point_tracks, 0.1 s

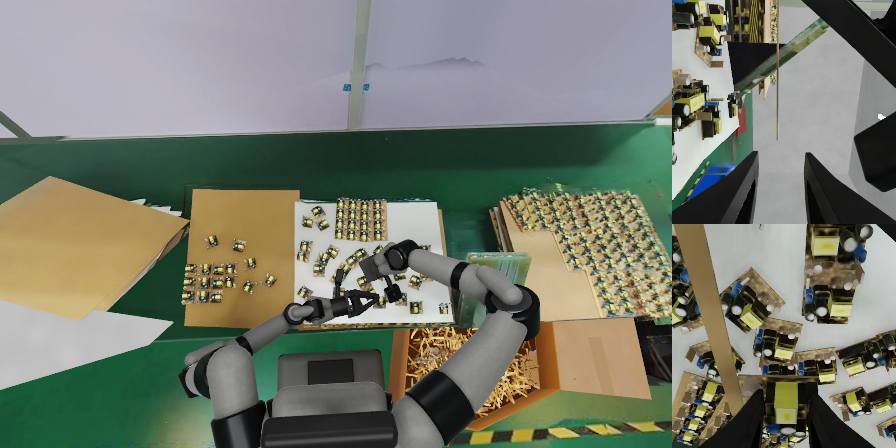R 116 134 1109, -9 19 98, -90 40 -16, 23. L 118 223 1080, 97 -21 10, 0 -41 -91, 25. Camera 1163, 1 -40 -91
0: (381.8, 264.3, 0.992)
1: (379.7, 264.4, 1.112)
2: (367.4, 270.2, 1.106)
10: (336.4, 307.4, 1.069)
11: (376.0, 296.5, 1.060)
12: (374.5, 299.8, 1.101)

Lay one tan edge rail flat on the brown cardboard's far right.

0: (382.3, 264.4, 0.990)
1: (377.5, 265.6, 1.109)
2: (371.4, 267.7, 1.106)
10: (338.9, 307.2, 1.069)
11: (378.7, 296.5, 1.061)
12: (376.8, 299.8, 1.103)
